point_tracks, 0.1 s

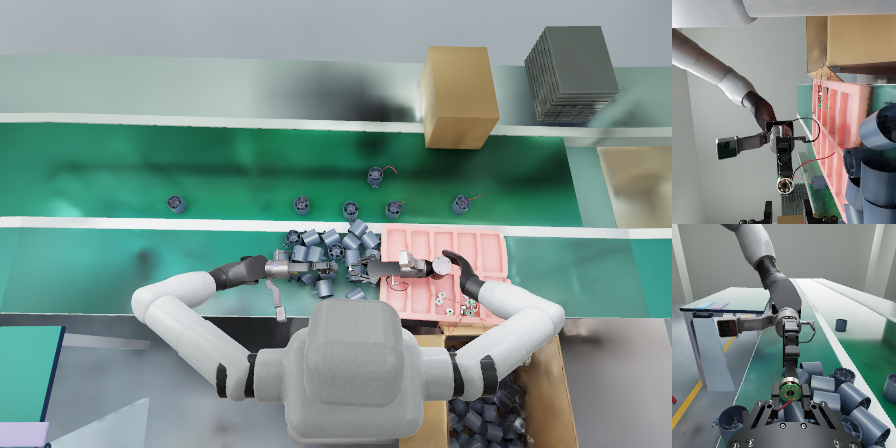R 60 139 1193, -100 1 2, -1 -94 33, 22. L -9 136 1195, 100 -1 0, 0 32 95, 34. Camera 1347, -1 -32 -95
0: (394.9, 269.0, 1.191)
1: (355.7, 276.3, 1.186)
2: (355.4, 262.7, 1.200)
10: (293.9, 268.9, 1.195)
11: (333.3, 270.4, 1.220)
12: (333.1, 266.6, 1.169)

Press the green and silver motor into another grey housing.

0: (393.2, 268.0, 1.193)
1: (354.0, 271.9, 1.189)
2: (353.8, 265.4, 1.196)
10: (294.0, 268.9, 1.195)
11: (333.3, 270.4, 1.221)
12: (333.1, 266.6, 1.168)
